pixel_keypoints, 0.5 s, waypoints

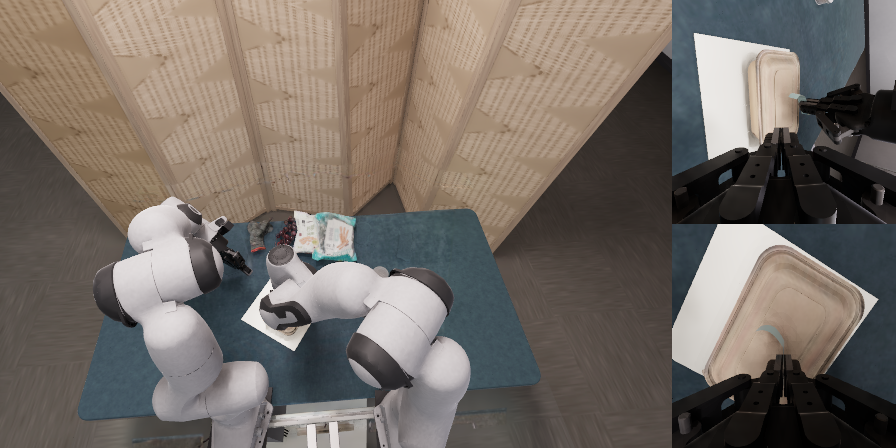R -155 264 1171, -3 56 83, 100 -1 4, 1. L -303 156 1163, 69 66 30, 55 -21 -81, 1. Camera 1223, 1 -57 -82

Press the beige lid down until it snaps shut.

R451595503453617503456616502 L383535500411568504411569497
